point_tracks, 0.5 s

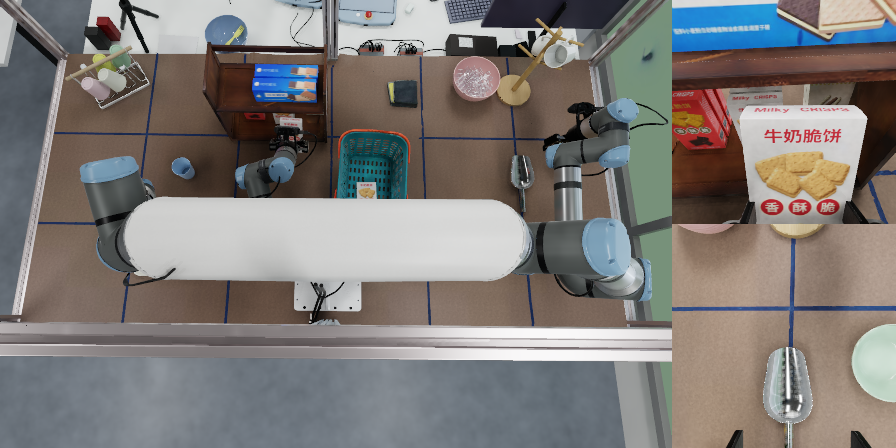R 807 -276 1477, -13 19 97, 99 3 13, 87. L -171 -326 1538, 2 -51 86, 100 7 2, 75. Camera 1611, 1 -22 -98
0: (577.9, 136.1, 1.360)
1: (541.0, 148.6, 1.470)
2: (567.7, 150.1, 1.484)
10: (287.9, 150.2, 1.435)
11: (303.9, 140.1, 1.539)
12: (279.3, 138.3, 1.537)

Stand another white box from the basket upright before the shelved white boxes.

10: (279.2, 150.8, 1.561)
11: (293.6, 129.5, 1.627)
12: (270.4, 128.9, 1.627)
